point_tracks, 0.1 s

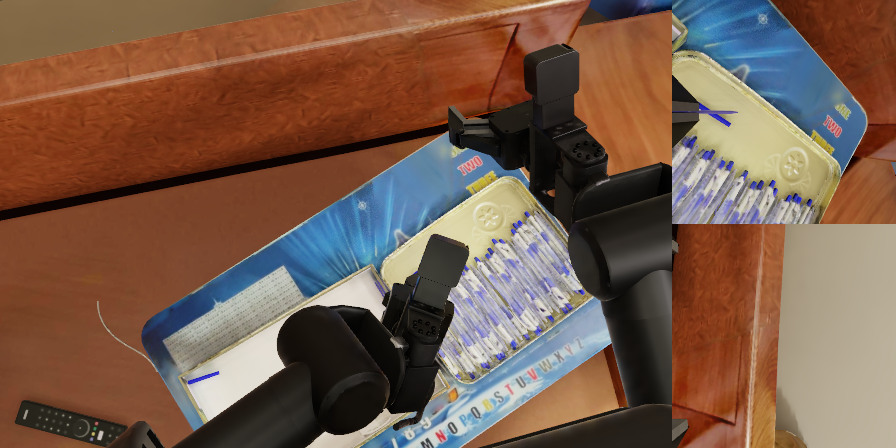R 193 -164 805, -29 -60 74, 94 -34 9, 107. L 117 84 867, 19 -32 93, 94 32 -8, 1. Camera 934, 0 -23 -97
0: (537.3, 143.0, 0.716)
1: (441.9, 111.5, 0.799)
2: (532.9, 79.3, 0.810)
10: (414.9, 326.0, 0.756)
11: (428.4, 287.7, 0.867)
12: (413.6, 282.6, 0.868)

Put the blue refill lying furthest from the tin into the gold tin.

10: (419.6, 302.4, 0.759)
11: (438.6, 270.6, 0.868)
12: (425.6, 263.7, 0.870)
